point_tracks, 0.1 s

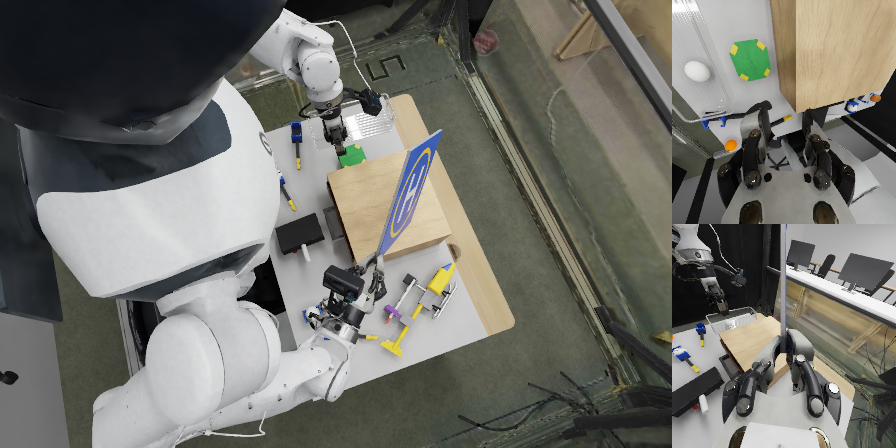R 85 65 754, 47 -85 24, 87 39 -32, 7. L 8 -204 971, 20 53 83, 22 80 -56, 42. Camera 1072, 0 -27 -96
0: (350.8, 310.3, 0.725)
1: (371.9, 253.6, 0.758)
2: (384.2, 259.2, 0.749)
10: (329.4, 109.4, 0.871)
11: (341.8, 153.7, 0.953)
12: (336.5, 137.5, 0.988)

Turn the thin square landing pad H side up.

0: (350.2, 310.2, 0.732)
1: (372.6, 254.7, 0.765)
2: (381.2, 258.3, 0.756)
10: (329.3, 109.5, 0.872)
11: (341.7, 153.5, 0.954)
12: (336.6, 137.7, 0.988)
